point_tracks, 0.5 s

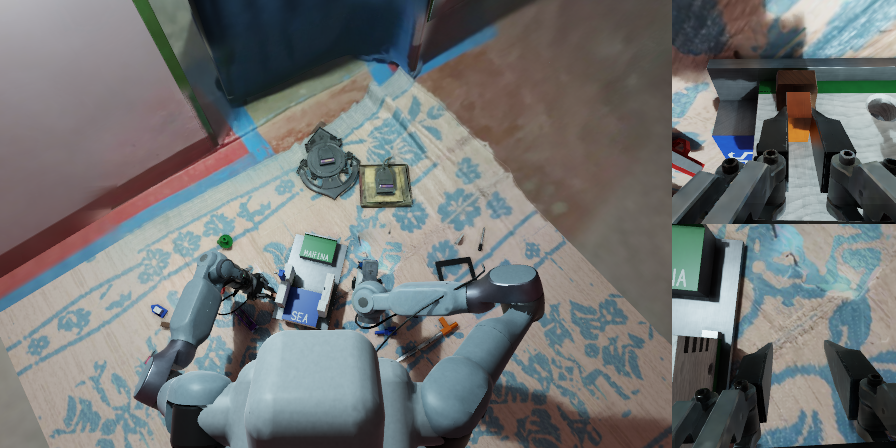R 96 180 1410, 3 -4 100, 100 8 -3, 36. L -215 247 1501, 49 41 77, 24 -91 33, 13. Camera 1555, 0 -35 -94
0: (367.0, 286.0, 1.290)
1: (357.0, 278.5, 1.411)
2: (374.1, 279.8, 1.410)
10: (251.9, 285.0, 1.408)
11: (275.4, 290.7, 1.506)
12: (272.6, 300.0, 1.495)

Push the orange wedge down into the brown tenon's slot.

0: (372.2, 286.7, 1.295)
1: (360.5, 279.5, 1.416)
2: (379.8, 280.7, 1.414)
10: (251.7, 285.6, 1.413)
11: (275.6, 289.6, 1.513)
12: (272.0, 302.2, 1.498)
